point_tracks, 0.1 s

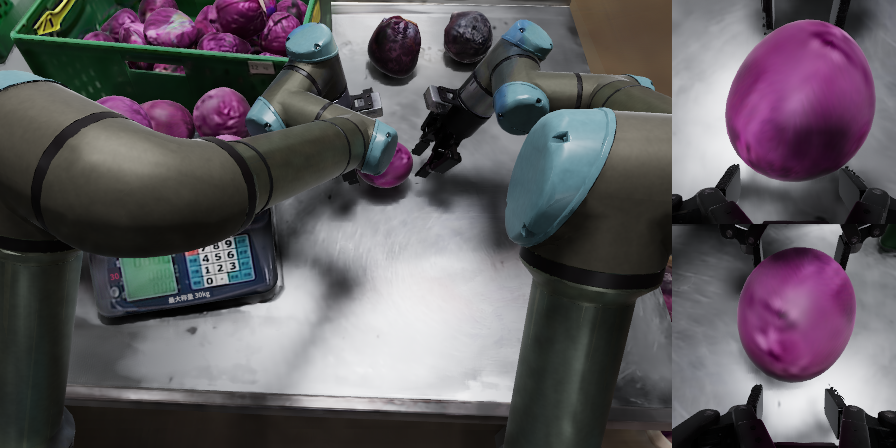R 170 -125 1047, -45 53 71, -9 -82 56, 53. L 30 -116 1050, 23 52 82, 12 83 -55, 81. Camera 859, -3 -56 -83
0: (457.6, 121.6, 0.962)
1: (423.9, 175.9, 1.027)
2: (417.3, 148.2, 1.068)
10: (337.2, 126.4, 0.952)
11: (354.5, 185.9, 1.023)
12: (347.7, 147.7, 1.078)

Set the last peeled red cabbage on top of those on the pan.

0: (454.4, 123.9, 0.966)
1: (421.2, 178.1, 1.031)
2: (414.6, 150.3, 1.072)
10: (339.2, 126.8, 0.954)
11: (356.4, 186.1, 1.025)
12: (349.5, 148.1, 1.080)
